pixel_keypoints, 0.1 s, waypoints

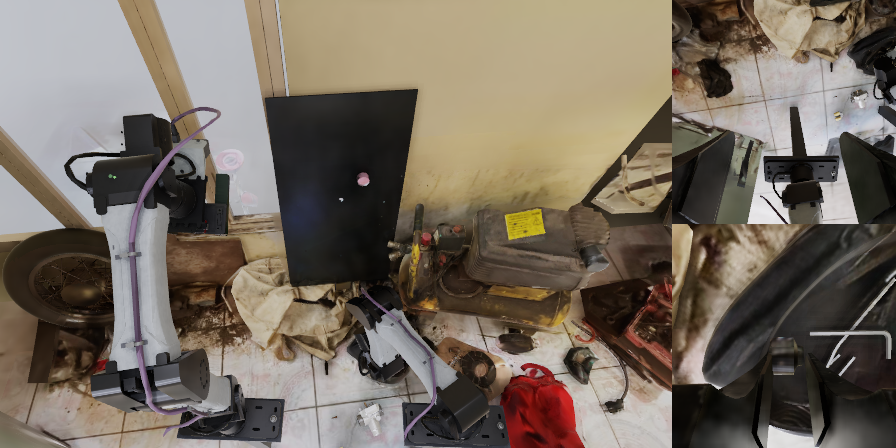R 134 405 1308, 14 -10 99, 95 29 -11, 26. L -248 6 718, 2 9 100, 100 4 -3, 87. Camera 1379, 0 -56 -83

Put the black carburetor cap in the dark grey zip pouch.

R543719508543694506549698507 L335495500
